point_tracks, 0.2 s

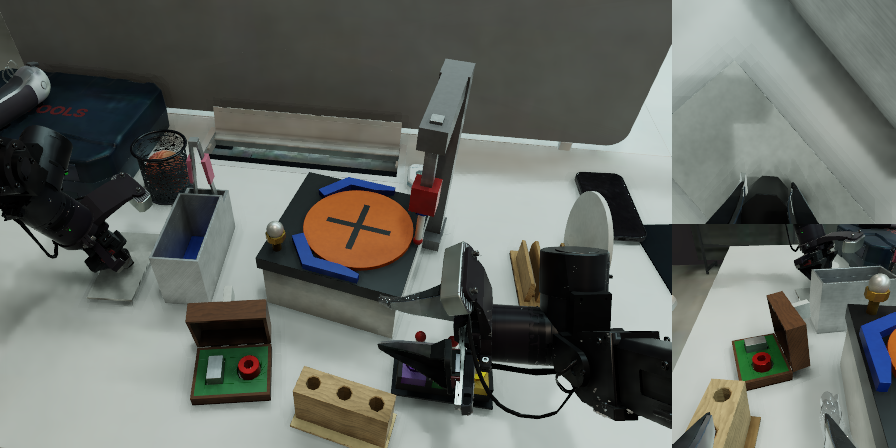R 64 110 562, -95 -2 30, 23 -68 69, 49. L -318 49 781, 30 45 84, 69 50 -51, 20. Camera 606, 0 -72 -70
0: (513.8, 335.1, 0.526)
1: (390.8, 353.8, 0.538)
2: (400.5, 301.0, 0.586)
10: (62.9, 220.8, 0.680)
11: (129.0, 264.4, 0.771)
12: (116.0, 249.9, 0.791)

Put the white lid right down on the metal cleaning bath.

0: (513.8, 334.9, 0.526)
1: (390.7, 353.9, 0.538)
2: (400.5, 300.7, 0.587)
10: (57.8, 210.1, 0.667)
11: (122.3, 252.2, 0.762)
12: (115.7, 245.0, 0.773)
